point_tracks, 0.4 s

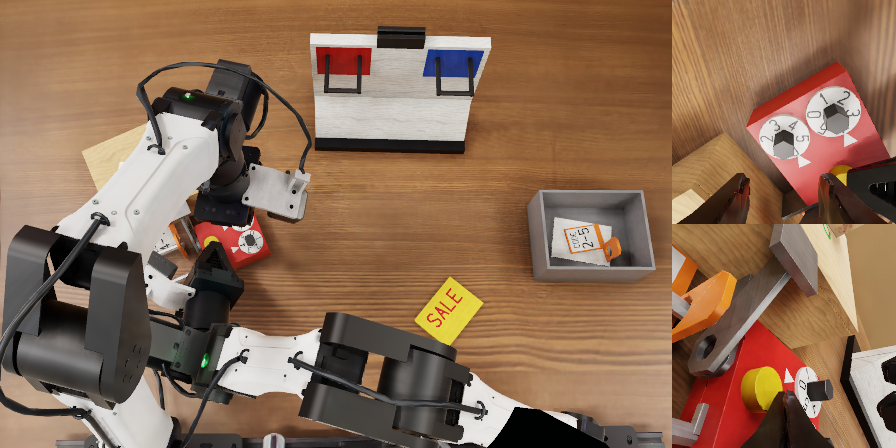R -169 36 902, -2 -77 64, 44 -58 -68, 0. L -132 -24 877, 2 31 95, -14 94 -30, 31. Camera 910, -1 -33 -94
0: (205.2, 323.7, 0.825)
1: (212.6, 253.4, 0.909)
2: (217.1, 245.5, 0.895)
10: (222.0, 172.8, 0.762)
11: (235.4, 224.3, 0.869)
12: (242.5, 189.2, 0.884)

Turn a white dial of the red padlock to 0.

0: (207.7, 325.5, 0.829)
1: (214.9, 256.4, 0.915)
2: (219.3, 248.3, 0.901)
10: (226.3, 188.7, 0.758)
11: (237.7, 239.9, 0.864)
12: (244.4, 204.1, 0.880)
